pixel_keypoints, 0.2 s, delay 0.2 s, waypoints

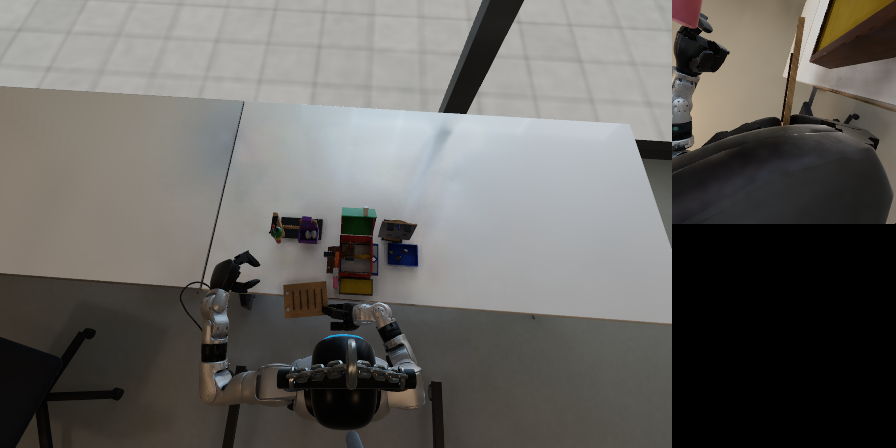R -41 273 1081, -97 -24 8, 5 11 99, 5, tips -28 78 130, -26 86 123, -56 38 53. L -226 138 964, 80 7 59, -2 -99 14, 33, tips 29 62 128, 31 102 125, 58 42 50. Camera 1137, 0 -40 -92

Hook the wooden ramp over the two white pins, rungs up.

R532640478494649474494643462t500499500i500501500m500500500 L407585457440542458441561490
